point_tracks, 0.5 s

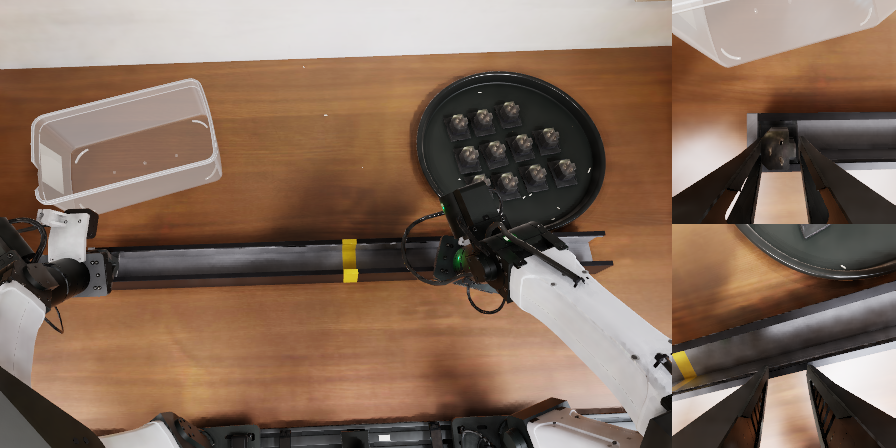R 202 69 745, 4 13 99, 97 23 -7, 42. L -389 66 749, 0 -12 99, 100 -4 -1, 33. Camera 792, -1 -36 -93
0: (478.6, 262.5, 0.626)
1: (440.2, 261.6, 0.747)
2: (477.4, 270.7, 0.743)
10: (56.2, 281.9, 0.630)
11: (116.9, 263.1, 0.749)
12: (84.7, 264.4, 0.749)

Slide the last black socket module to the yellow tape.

0: (478.6, 268.1, 0.634)
1: (443.9, 268.9, 0.756)
2: (481.8, 277.5, 0.748)
10: (75.5, 280.5, 0.622)
11: (131.7, 260.0, 0.740)
12: (103.6, 262.4, 0.741)
